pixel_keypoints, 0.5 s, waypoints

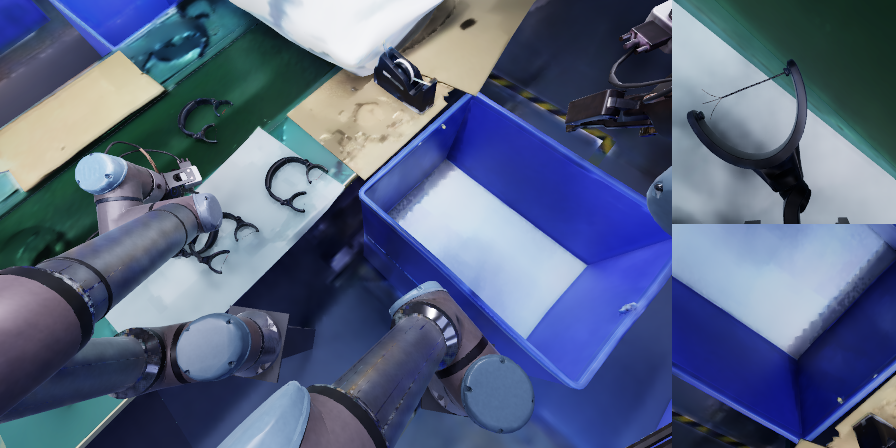R 370 -136 406, 15 -14 98, -98 -13 13, 87. L -403 -65 837, 8 9 99, 4 -100 8, 41. Camera 798, -8 -34 -94

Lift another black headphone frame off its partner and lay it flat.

L331456509360451508358483508
